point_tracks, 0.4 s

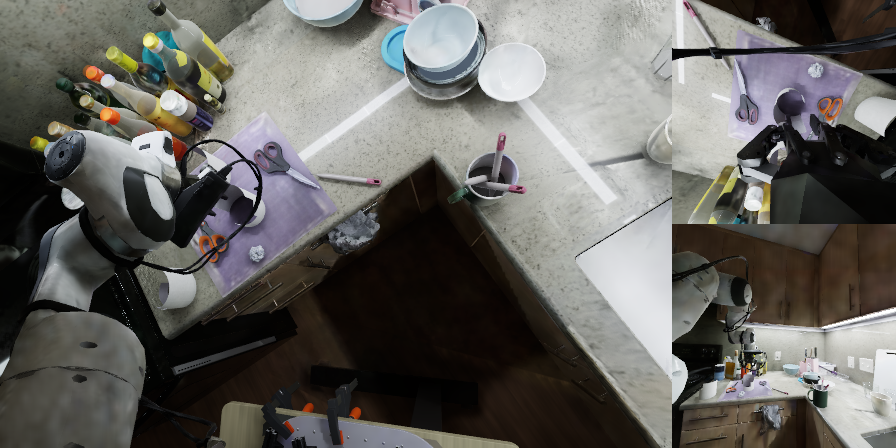R -253 -43 814, 26 13 96, -59 81 5, 38. Camera 852, -26 -14 -96
0: (178.7, 191.9, 0.699)
1: (223.8, 192.5, 0.813)
2: (208.0, 214.9, 0.816)

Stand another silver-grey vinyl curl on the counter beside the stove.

0: (186.8, 172.4, 0.703)
1: (229.1, 176.1, 0.818)
2: (215.6, 200.0, 0.818)
